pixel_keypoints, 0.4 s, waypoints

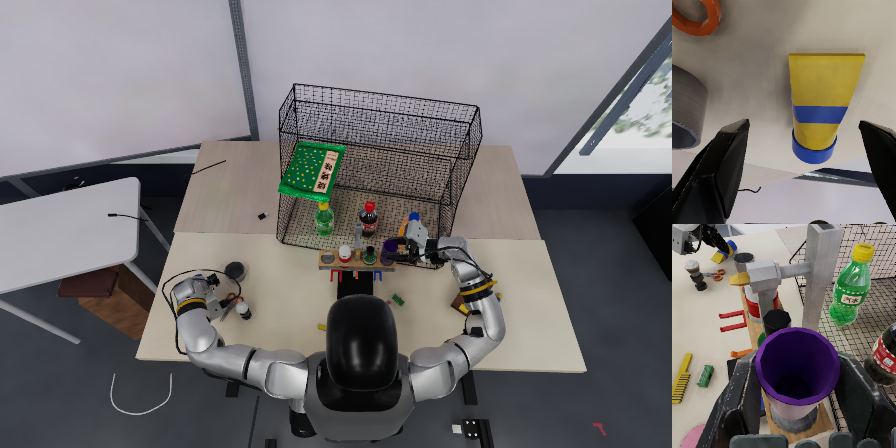R 133 63 950, -86 2 51, 29 -79 54, 39. L -378 184 1067, -21 15 97, -86 45 -26, 64. Camera 1027, -1 -55 -83

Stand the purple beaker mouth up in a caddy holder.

R597537500551542511552532489 L361596495350607493381583497
